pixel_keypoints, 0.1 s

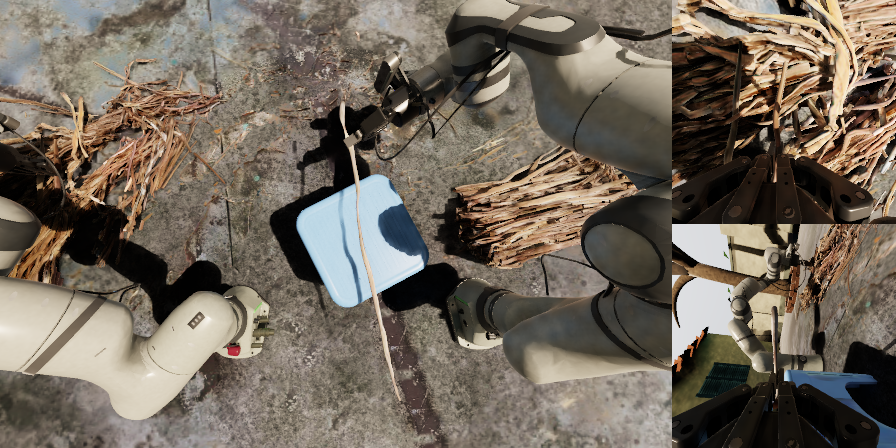R 32 -190 579, -84 55 4, 0 -8 100, 5. L -875 -159 788, 6 13 99, 99 -14 -5, 6. Camera 861, 1 -8 -100

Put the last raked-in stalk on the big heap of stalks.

R553335510511379507510382495 L170402497225423498220425497
